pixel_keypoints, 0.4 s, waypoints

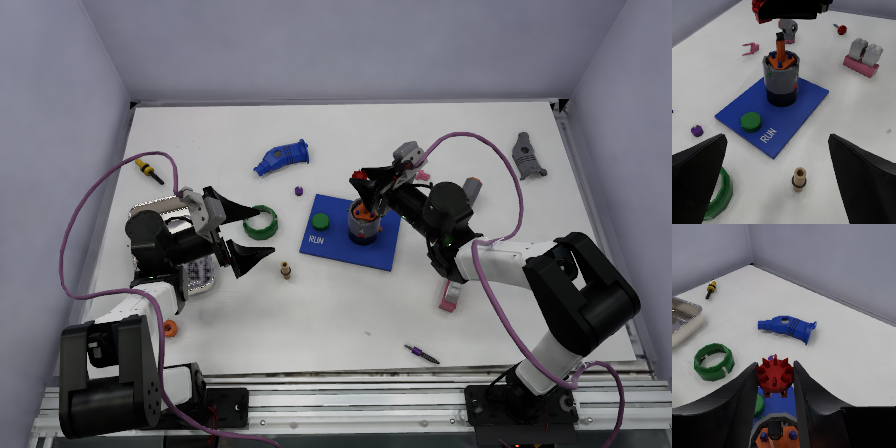R 49 -92 933, -71 -64 28, 70 -60 39, 29. L -141 11 899, 92 -35 20, 40 79 -46, 85. Camera 969, 1 -50 -87

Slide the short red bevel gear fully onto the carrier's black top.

R570489508520434503526425491 L362544500435546499415474502
